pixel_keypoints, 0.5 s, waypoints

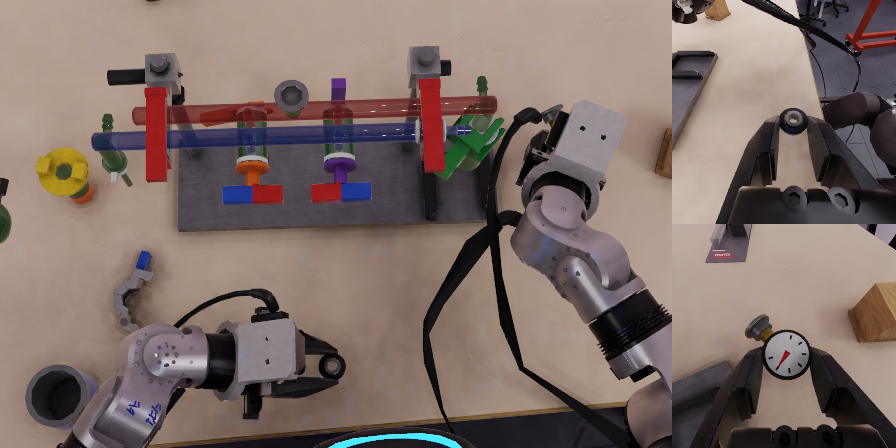R 236 -81 933, 28 -54 79, 92 38 -6, 42. L -9 135 859, 86 12 49, 3 96 -28, 25. Camera 927, 0 -28 -96

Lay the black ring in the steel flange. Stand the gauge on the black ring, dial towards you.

R741549482719391448740389449 L348601395480602411476570403
